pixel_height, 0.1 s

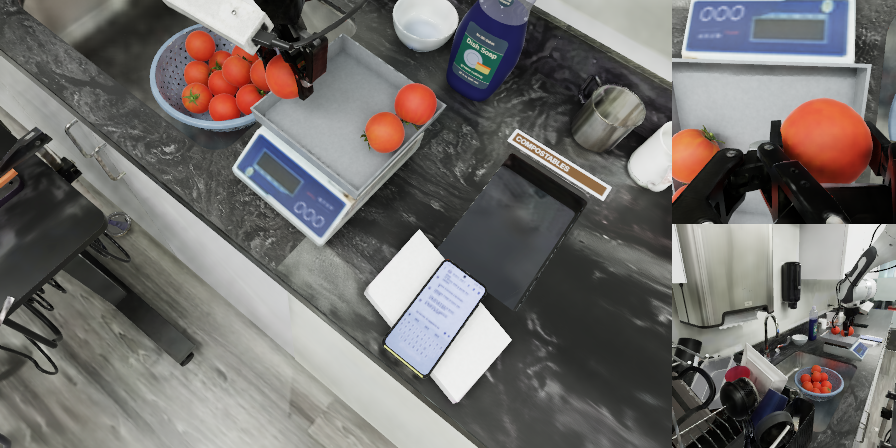R -33 514 444, 13 99 -11, -74 17 65, 59. Camera 672, 5 91 41, 100 -6 0

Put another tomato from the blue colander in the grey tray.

R320105156496499498460
